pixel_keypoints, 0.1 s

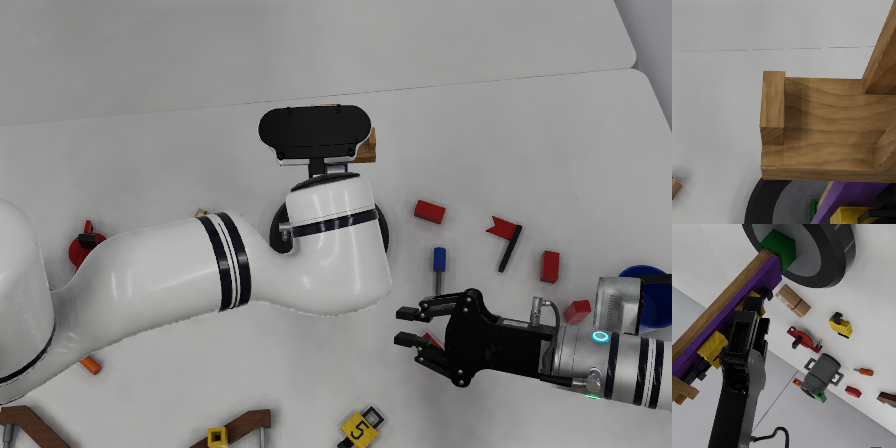R 73 100 626, -91 -12 40, -5 98 18, 20. L -8 -2 750, -2 -2 100, 100 -5 2, 37. Camera 799, 0 -46 -89

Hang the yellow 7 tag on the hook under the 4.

R701690500576629500573680499 L494501500522496500463501500
